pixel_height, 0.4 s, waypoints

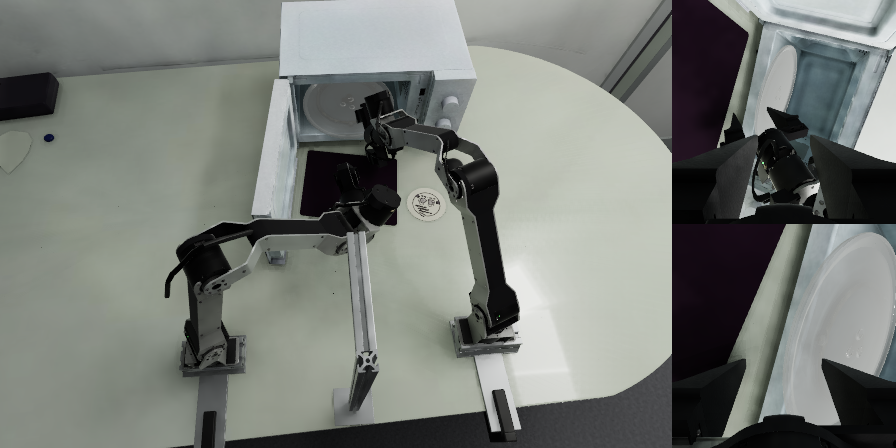R 70 872 739, -26 76 60, -30 -65 70, 74. L 22 749 527, -10 31 94, -27 -92 28, 44. Camera 916, -1 88 47, 100 1 0

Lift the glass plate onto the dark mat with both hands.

R367155019492500496499 L357179132498502515499
